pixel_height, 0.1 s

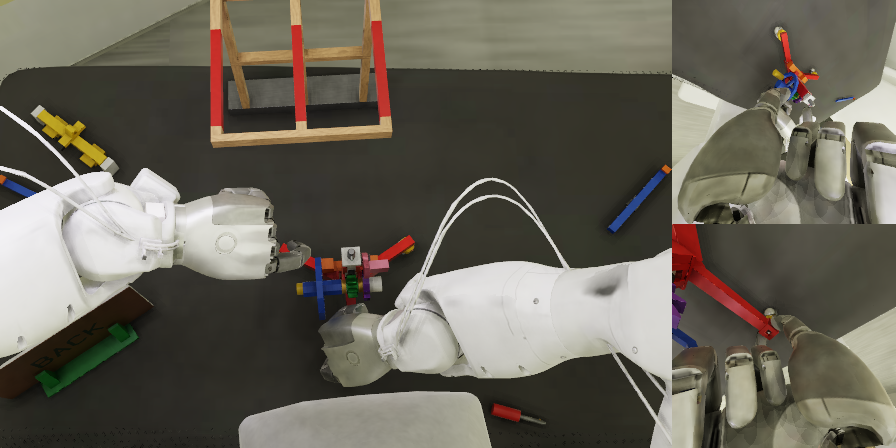R 27 970 136, -1 97 26, 100 0 6, 18, tips -47 -78 195, -44 -102 195, -28 -73 100, -8 -77 94, 10 -85 84. L -75 779 236, 30 88 36, 94 -34 5, 33, tips -51 72 195, -49 113 193, -28 77 99, -7 79 94, 11 85 83. Camera 1015, 0 95 32, 100 0 0

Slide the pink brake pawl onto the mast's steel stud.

R354355045500504500482t500500500i500500500m500500500 L273246235500500500503t500501500i500500500m500500500r500500500
